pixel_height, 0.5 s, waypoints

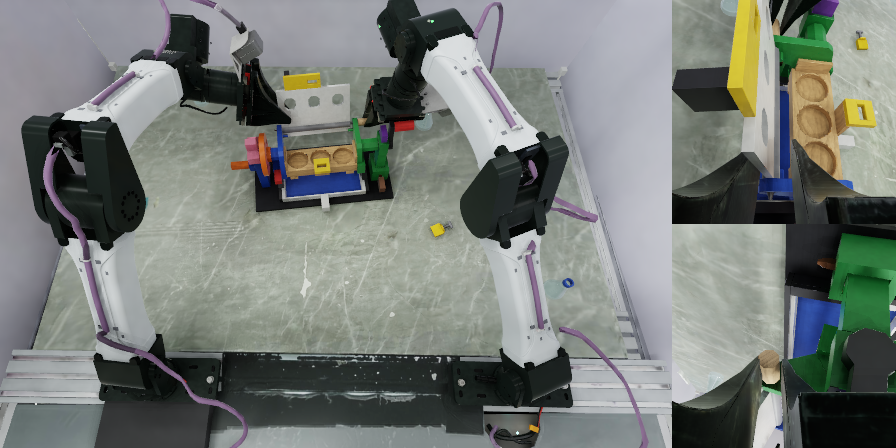R 70 601 487, -12 97 21, 12 22 -97, 14. L -97 569 474, 97 24 4, 11 -26 -96, 21. Camera 720, 0 92 39, 100 0 0

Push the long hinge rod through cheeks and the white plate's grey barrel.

R368119120502501499486 L287114150500500500513
